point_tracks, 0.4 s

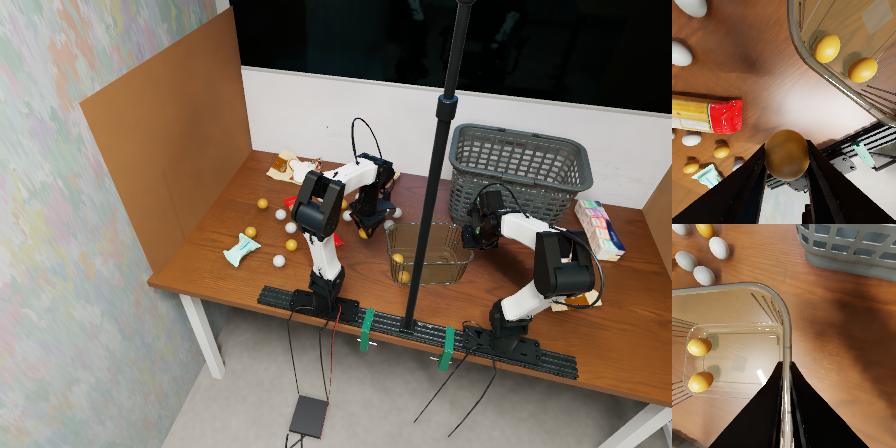R 409 58 1272, -13 27 95, 99 8 11, 7. L 91 22 1256, -2 70 71, 57 59 -57, 34. Camera 1022, 0 -74 -68
0: (486.1, 233.0, 1.157)
1: (463.4, 242.5, 1.270)
2: (471.7, 243.1, 1.273)
10: (368.7, 202.3, 1.171)
11: (371.0, 236.7, 1.241)
12: (360.2, 226.1, 1.272)

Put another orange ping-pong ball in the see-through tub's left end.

0: (485.9, 233.5, 1.159)
1: (464.5, 243.6, 1.271)
2: (470.6, 244.1, 1.274)
10: (393.7, 196.9, 1.157)
11: (393.1, 231.8, 1.227)
12: (385.0, 221.8, 1.256)
